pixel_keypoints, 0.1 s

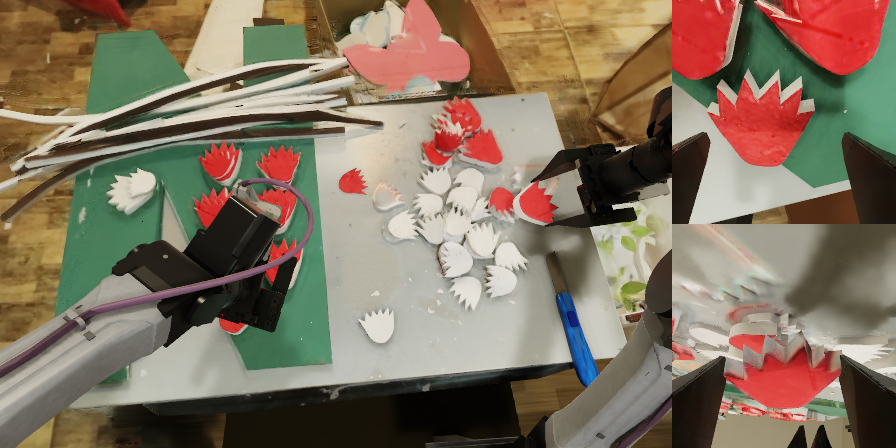R 340 -37 724, -31 28 91, 20 95 -22, 72. L -135 110 658, 7 6 100, 96 28 -9, 86. Camera 700, 0 -37 -93

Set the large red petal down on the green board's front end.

R768416438693425448716500453 L388657442459634447386597454
